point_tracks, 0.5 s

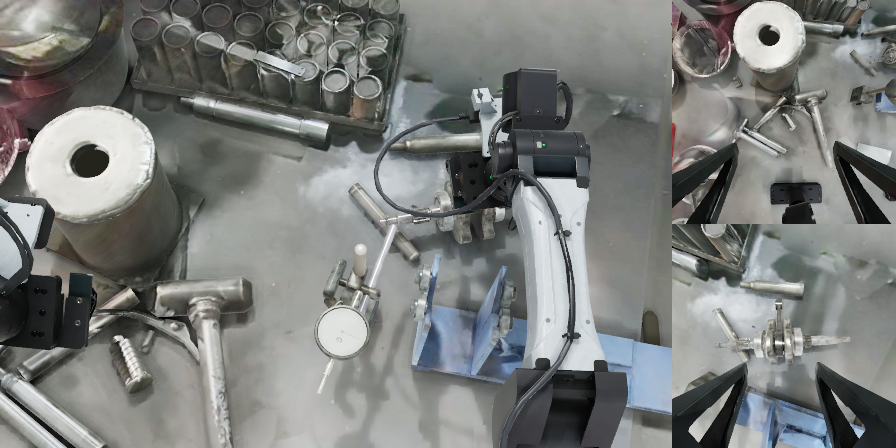R 191 -49 1044, -6 5 100, 99 -14 7, 73. L -292 70 822, 6 -5 100, 99 9 -5, 98. Camera 1088, 0 -40 -92
0: (515.2, 174.2, 0.925)
1: (452.6, 189.9, 1.041)
2: (525.0, 179.8, 1.047)
10: (-20.1, 314.0, 0.703)
11: (97.6, 300.9, 0.819)
12: (-19.5, 289.6, 0.826)

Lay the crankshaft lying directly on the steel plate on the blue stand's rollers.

0: (512.7, 174.8, 0.929)
1: (451.1, 192.4, 1.045)
2: (522.3, 181.5, 1.052)
